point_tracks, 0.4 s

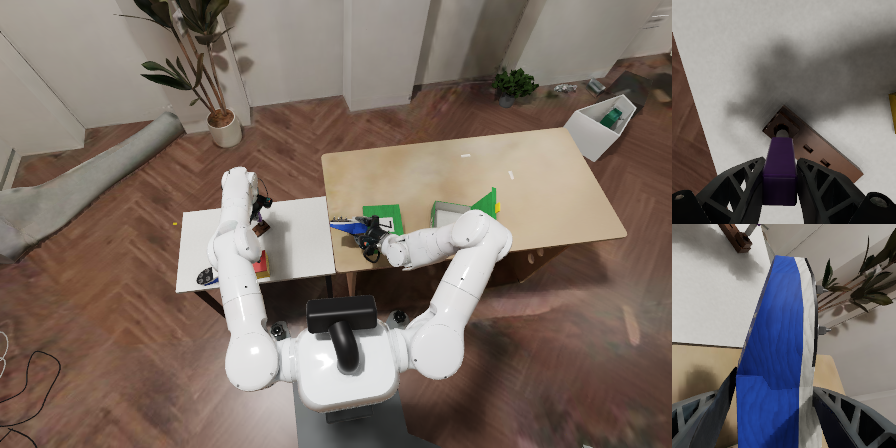R 69 11 1335, -57 -31 76, 11 -95 -30, 54. L -309 -32 1404, 2 40 91, -10 91 -40, 20. Camera 1316, -2 -48 -88
0: (375.7, 237.8, 1.244)
1: (353.3, 236.2, 1.346)
2: (355.8, 217.4, 1.324)
10: (250.0, 201.9, 1.294)
11: (256.3, 220.5, 1.396)
12: (258.2, 211.4, 1.412)

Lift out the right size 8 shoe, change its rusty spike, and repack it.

0: (388.1, 233.6, 1.229)
1: (367.4, 230.0, 1.333)
2: (369.8, 221.4, 1.329)
10: (250.1, 202.2, 1.295)
11: (256.9, 218.5, 1.401)
12: (257.9, 213.9, 1.409)
